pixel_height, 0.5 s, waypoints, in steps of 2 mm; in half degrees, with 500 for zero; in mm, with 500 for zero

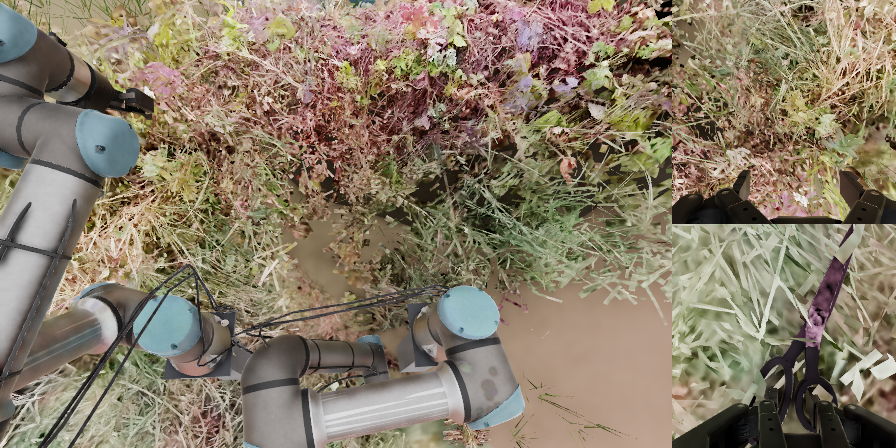R 35 1353 23, 0 100 0, 4 0 100, 32. L -424 533 549, -4 88 46, -100 -2 -6, 87. Camera 1624, 0 87 49, 100 -1 0

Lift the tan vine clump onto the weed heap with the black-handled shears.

R345414149500500500499 L127116546500500500501
